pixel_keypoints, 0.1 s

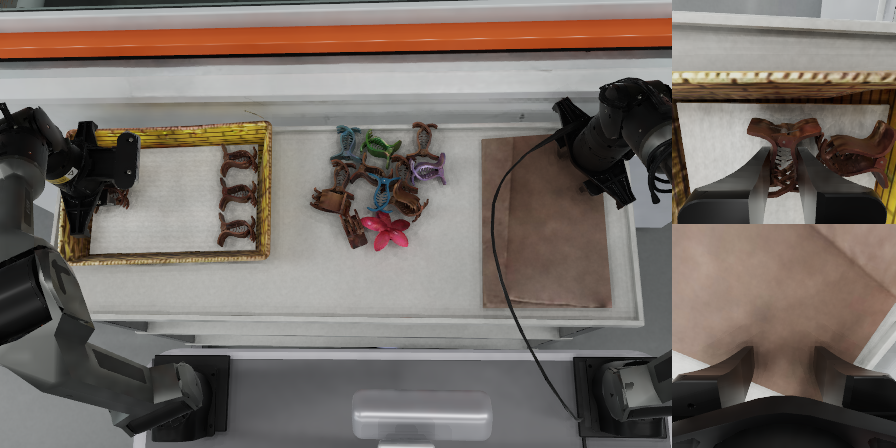R 346 -80 928, 7 21 97, -46 -86 22, 51. L -341 -45 960, 9 24 96, -2 -97 25, 19. Camera 846, -9 -25 -96

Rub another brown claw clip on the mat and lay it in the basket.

R767382501754457499727400501 L238420511276449507276468512
